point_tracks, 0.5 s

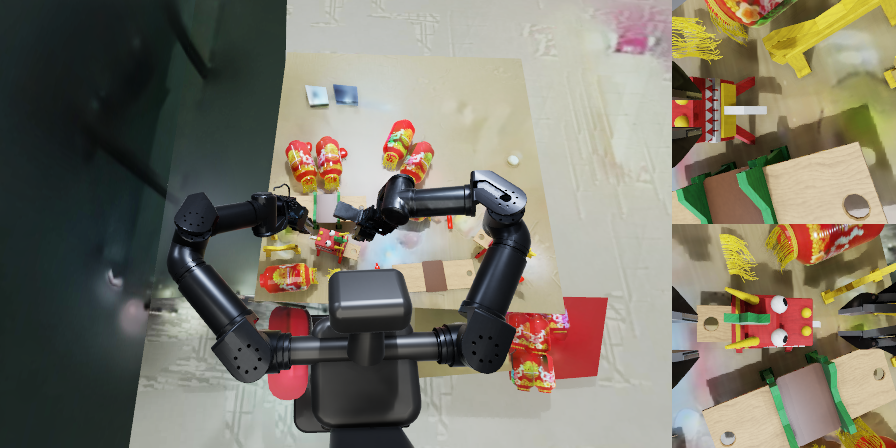R 75 32 1125, -26 22 94, 32 -90 30, 21. L -107 15 1216, 33 40 85, 33 -90 30, 21. Camera 1326, -1 -32 -95
0: (369.7, 225.8, 1.012)
1: (355.5, 238.5, 1.118)
2: (359.1, 227.9, 1.131)
10: (293.8, 214.3, 1.114)
11: (309.8, 223.0, 1.222)
12: (305.9, 232.8, 1.210)

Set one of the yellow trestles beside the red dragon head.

0: (369.7, 225.8, 1.012)
1: (355.5, 238.7, 1.118)
2: (359.2, 227.7, 1.131)
10: (264.8, 230.1, 1.117)
11: (274.2, 234.7, 1.237)
12: (273.7, 244.9, 1.223)
